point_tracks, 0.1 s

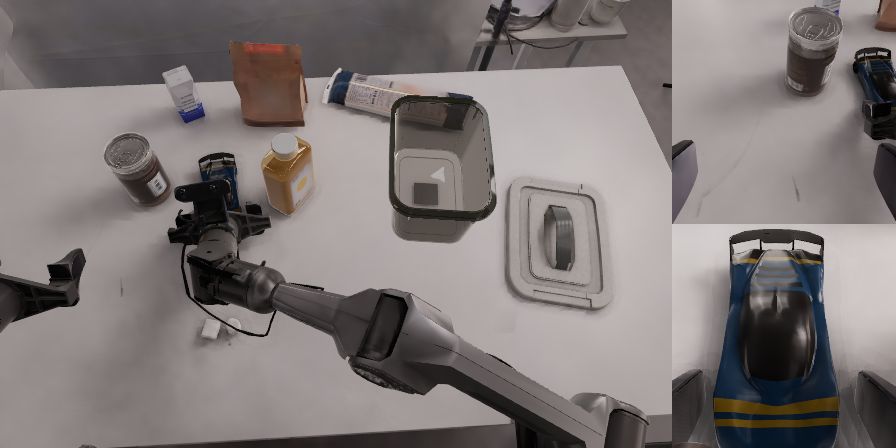R -198 -21 828, -14 -38 91, 98 -15 8, 85. L -376 46 583, -1 -46 89, 100 -2 1, 98. Camera 739, 0 -47 -88
0: (217.8, 240.2, 0.718)
1: (194.3, 216.4, 0.824)
2: (253.7, 207.5, 0.832)
10: (-32.3, 323.5, 0.476)
11: (81.2, 260.3, 0.583)
12: (-13.9, 262.1, 0.583)

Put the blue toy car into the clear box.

0: (218.4, 239.7, 0.719)
1: (206.2, 214.2, 0.826)
2: (242.3, 209.0, 0.831)
10: (-32.3, 323.5, 0.476)
11: (81.6, 260.3, 0.583)
12: (-14.3, 262.2, 0.583)
